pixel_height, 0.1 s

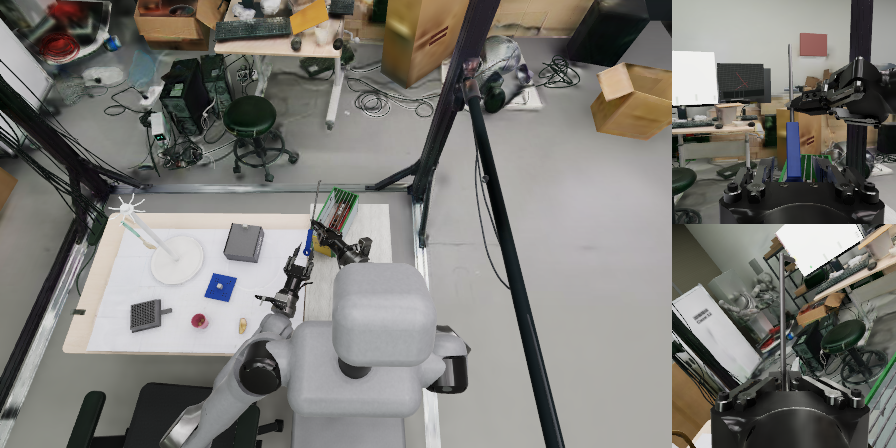R -92 1079 584, -63 16 76, 68 59 44, 6. L -113 1131 512, 28 4 96, 96 0 -28, 41. Camera 1365, -1 88 47, 100 1 0

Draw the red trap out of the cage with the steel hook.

R313221288500500500494 L307247234500500500501
